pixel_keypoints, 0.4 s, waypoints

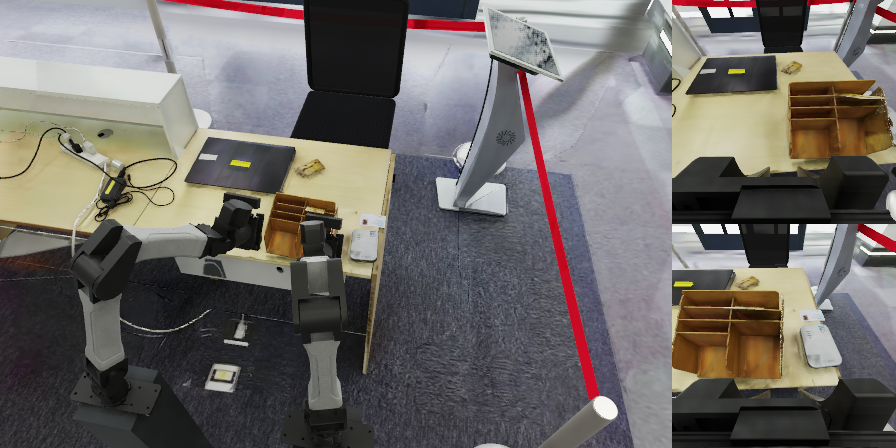R -26 100 1262, 18 -18 97, 98 15 -16, 46. L -236 43 1278, 20 -20 96, 97 19 -16, 42. Camera 1087, 0 -66 -75

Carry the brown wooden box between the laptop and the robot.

R481568502481547501501552502 L407546512434533512411526512
